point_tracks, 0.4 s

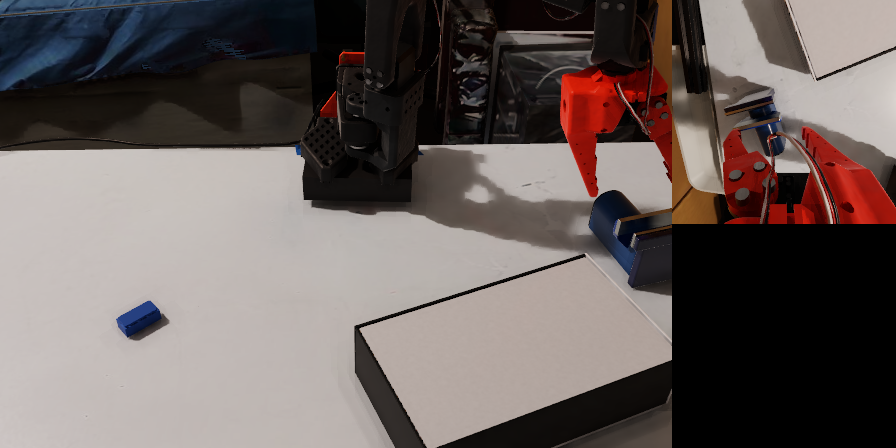R 215 -32 584, 13 81 57, -99 8 11, 51. Camera 447, -2 -77 -64
0: (633.4, 31.6, 0.516)
1: (667.1, 177.5, 0.581)
2: (571.0, 185.8, 0.588)

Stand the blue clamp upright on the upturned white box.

0: (650.1, 31.5, 0.528)
1: (670.1, 170.0, 0.602)
2: (581.9, 182.3, 0.600)
